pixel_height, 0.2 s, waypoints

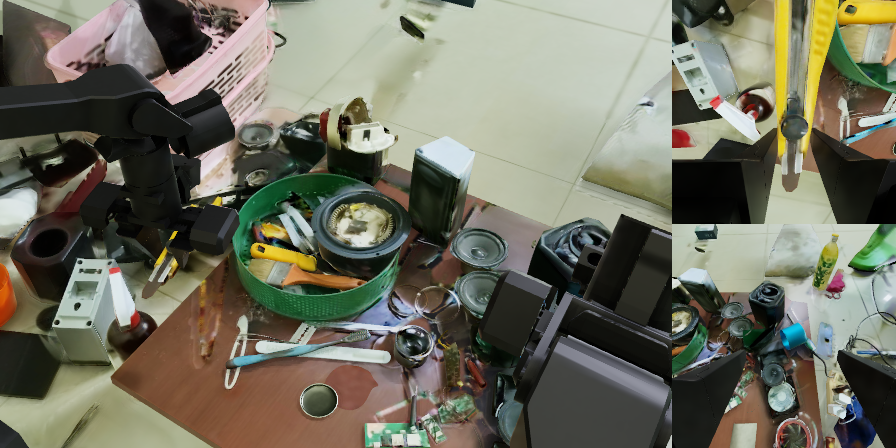R 234 494 341, 40 66 64, 85 0 -53, 85. L -215 661 583, -1 100 -1, 96 0 -28, 25. Camera 769, 0 72 70, 100 0 0

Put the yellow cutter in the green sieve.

R607339275500500500500 L200246105502490494491
